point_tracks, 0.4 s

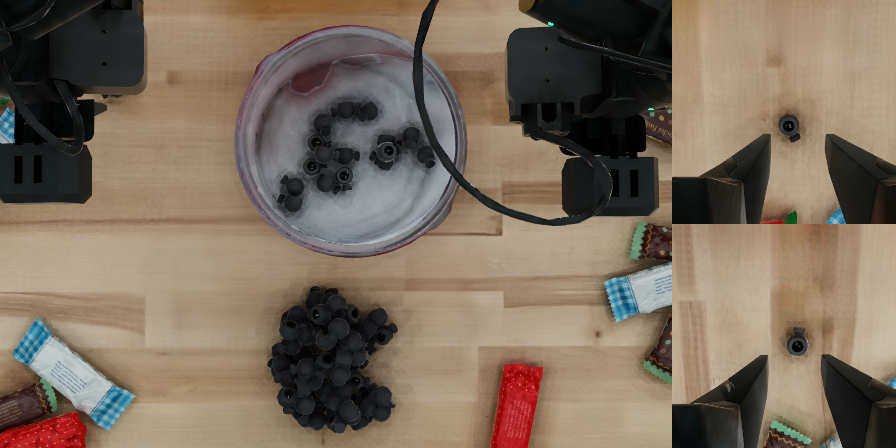R 170 -96 670, -22 3 98, -1 -100 3, 28. L -183 -105 665, 21 3 98, 0 100 -3, 29. Camera 713, 1 -2 -100
0: (651.0, 64.0, 0.553)
1: (562.3, 129.0, 0.669)
2: (561.0, 65.5, 0.671)
10: (-1.0, 48.8, 0.548)
11: (92.0, 116.7, 0.664)
12: (92.4, 51.8, 0.666)

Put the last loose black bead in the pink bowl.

0: (646.1, 63.7, 0.558)
1: (559.9, 128.6, 0.674)
2: (558.6, 64.9, 0.676)
10: (3.2, 48.8, 0.554)
11: (93.5, 116.4, 0.670)
12: (93.9, 51.9, 0.672)
